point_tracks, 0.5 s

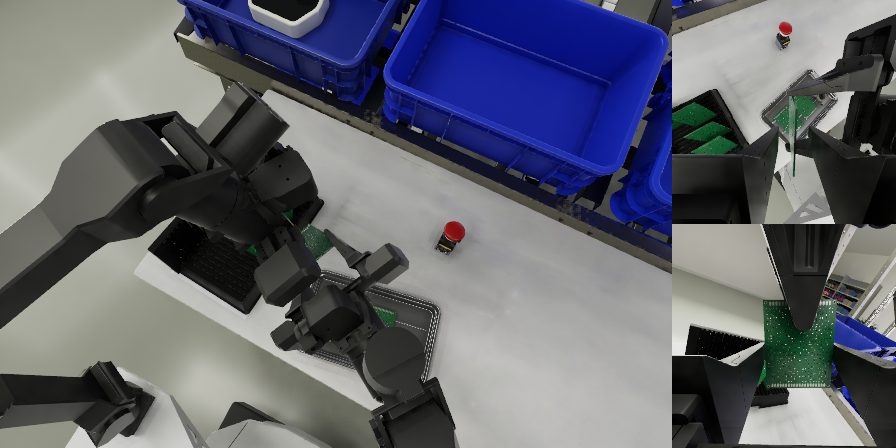R -32 37 559, -52 -76 39, 76 -62 -19, 57. L -50 22 533, 47 31 83, 46 72 -53, 27. Camera 770, 1 -39 -92
0: (361.4, 331.9, 0.513)
1: (289.3, 270.2, 0.567)
2: (334.0, 234.4, 0.552)
10: (230.6, 209.1, 0.433)
11: (303.7, 255.9, 0.520)
12: (288.2, 228.0, 0.545)

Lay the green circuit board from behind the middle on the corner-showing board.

0: (361.4, 331.9, 0.513)
1: (291.2, 268.7, 0.566)
2: (332.0, 235.9, 0.552)
10: (182.5, 202.8, 0.398)
11: (285.8, 255.1, 0.475)
12: (253.2, 201.3, 0.518)
